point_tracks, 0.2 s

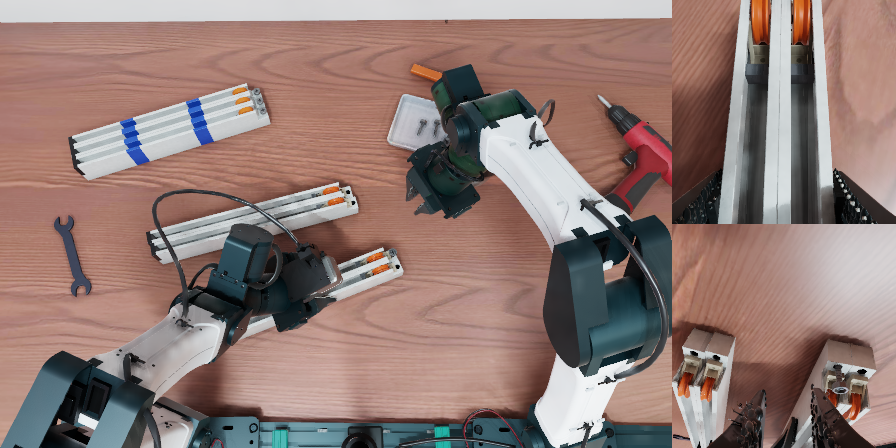R 124 -32 861, -34 38 86, 51 84 -17, 22. L -21 98 879, 69 -1 73, 36 87 -33, 42. Camera 900, -4 -34 -94
0: (458.1, 166.2, 0.757)
1: (409.7, 191.6, 0.864)
2: (424.4, 214.6, 0.857)
10: (262.0, 294.7, 0.792)
11: (329.4, 305.0, 0.869)
12: (315.3, 269.0, 0.889)

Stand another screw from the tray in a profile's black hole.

0: (452.3, 153.6, 0.757)
1: (415.4, 172.3, 0.873)
2: (432.9, 193.8, 0.869)
10: (262.1, 294.8, 0.792)
11: (324.7, 292.7, 0.876)
12: (320.1, 281.1, 0.882)
